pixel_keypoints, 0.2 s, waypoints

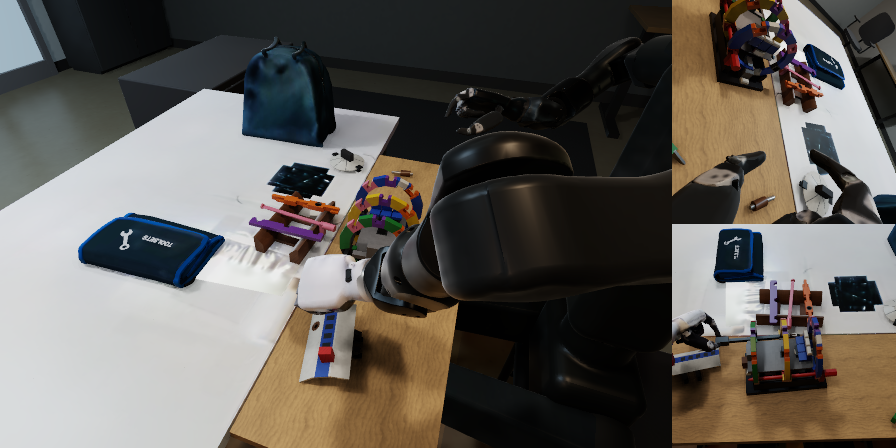R 268 -227 886, -79 61 -4, -61 -79 -12, 36, tips 9 88 177, 9 144 190, -6 89 119, -24 94 123, -44 99 121. L -1 100 670, 14 35 93, -96 -17 21, 15, tips -13 105 175, -12 145 178, 3 103 116, 23 104 115, 41 111 118. Camera 570, 0 -77 -63

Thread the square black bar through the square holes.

R659302500626367501610333500t500500500i500499500r500500500 L489554510495579506506583511t500500500i500500500
